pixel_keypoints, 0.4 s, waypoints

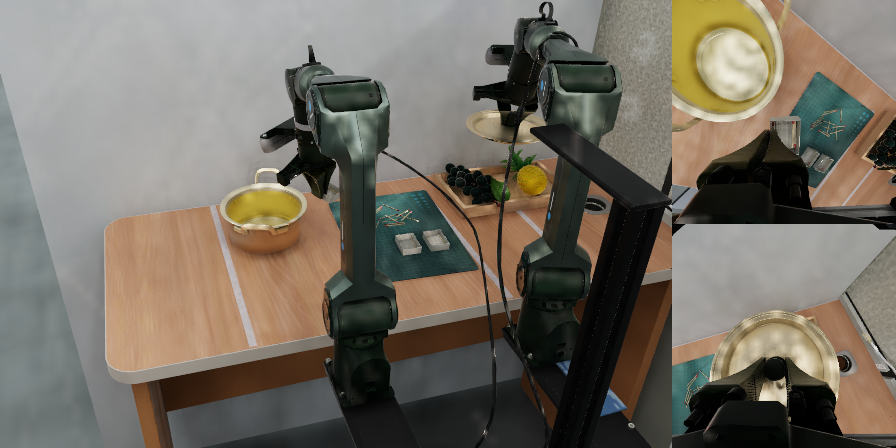R 343 -209 1323, 1 49 87, 100 3 -3, 22. L -31 -62 1237, 8 77 64, 70 -50 51, 2. Camera 734, 0 -84 -54

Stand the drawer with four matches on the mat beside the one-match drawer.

R687279500665341500681342500 L508385501518467493511472499
